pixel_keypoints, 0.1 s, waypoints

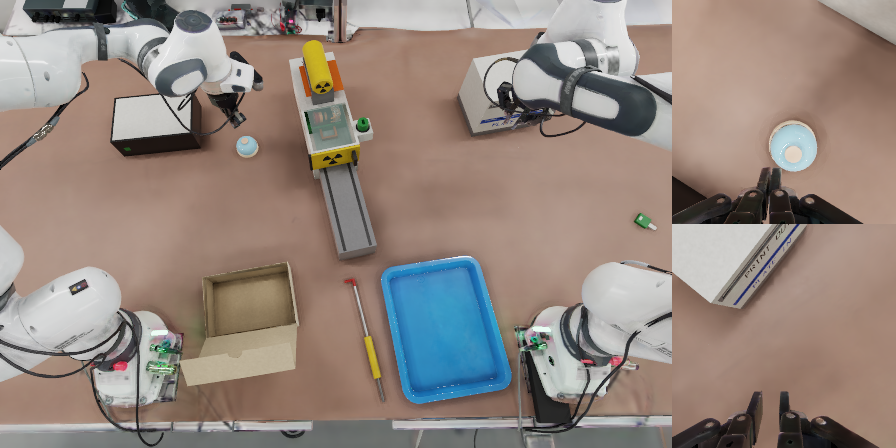R 416 -241 939, 1 35 94, 79 57 -22, 15. L -283 -282 1116, 0 34 94, 66 70 -26, 0. Camera 1053, -1 -35 -94

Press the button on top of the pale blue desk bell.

R698297500669344499680353501 L392318502406363502402356502
